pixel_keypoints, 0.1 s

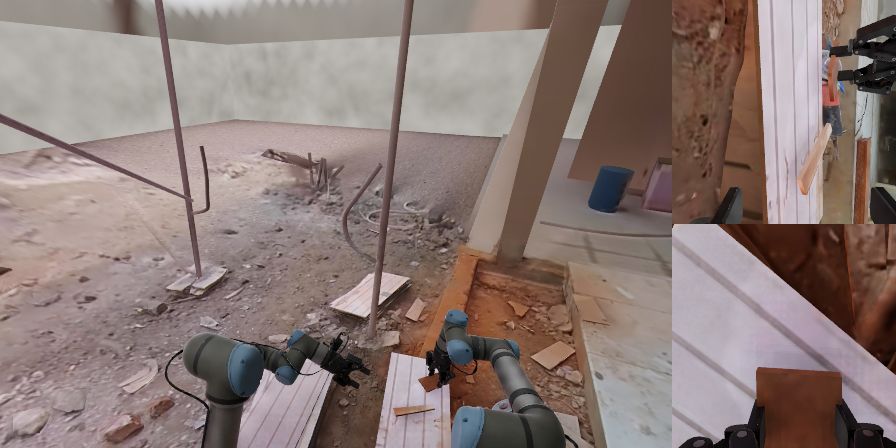R 388 612 1344, -12 91 39, 42 40 -81, 47. L 108 592 1300, 88 48 -5, 40 -78 -48, 87. Camera 1238, 0 -92 -40

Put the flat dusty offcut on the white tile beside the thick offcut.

R598706492589737481593745505 L501709500536719498521745502
